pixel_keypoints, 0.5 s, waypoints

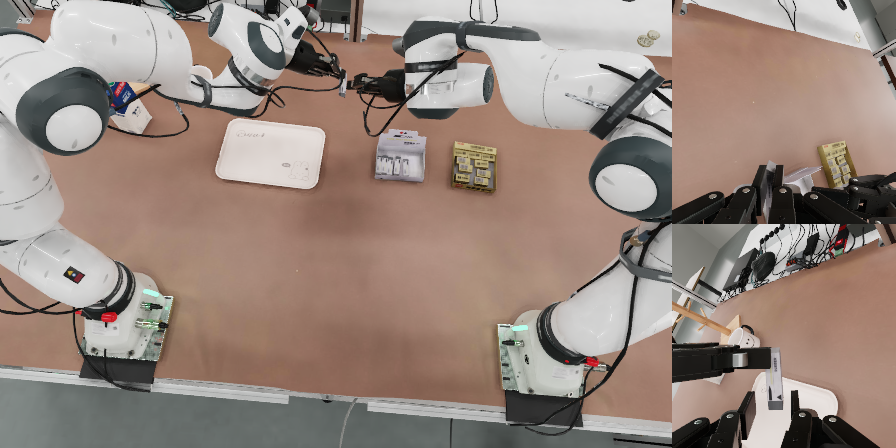R 51 -347 1057, -68 -21 70, 71 4 70, 34. L 8 -389 1078, 72 6 70, 69 8 -72, 10. Camera 1085, 2 -41 -91

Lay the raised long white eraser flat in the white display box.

R556295502512291500528301505 L469254511506275514501277507
